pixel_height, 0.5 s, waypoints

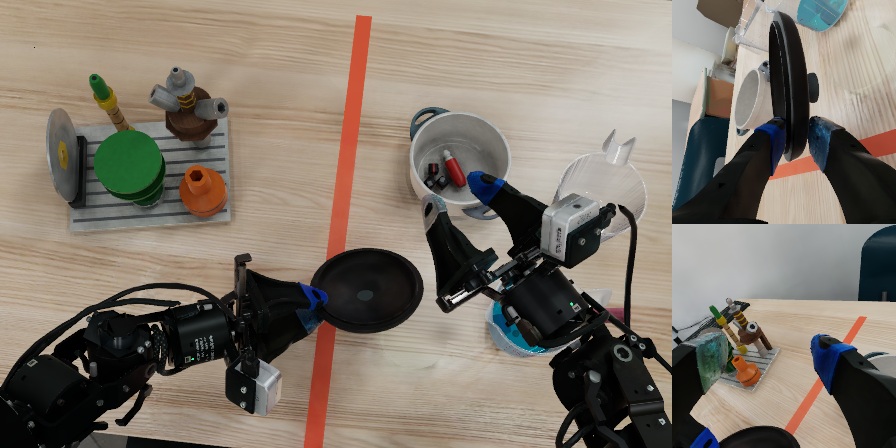R 101 667 250, -57 2 82, 76 40 51, 51. L -15 800 176, 92 29 28, -9 83 -56, 14. Camera 897, 0 95 31, 100 0 0

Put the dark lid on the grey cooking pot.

R455187233501500499499 L335273127473494464486
